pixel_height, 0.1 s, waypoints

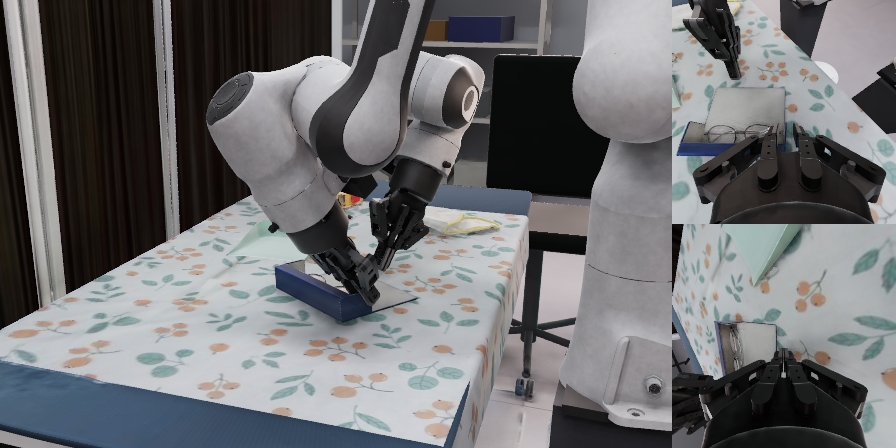R 73 380 1105, -39 86 -31, 68 50 53, 1. L 34 364 931, 45 82 36, 62 -1 -78, 24. Camera 406, 0 28 96, 100 0 0

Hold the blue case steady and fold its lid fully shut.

R382257026500500500499 L361289042500502501476
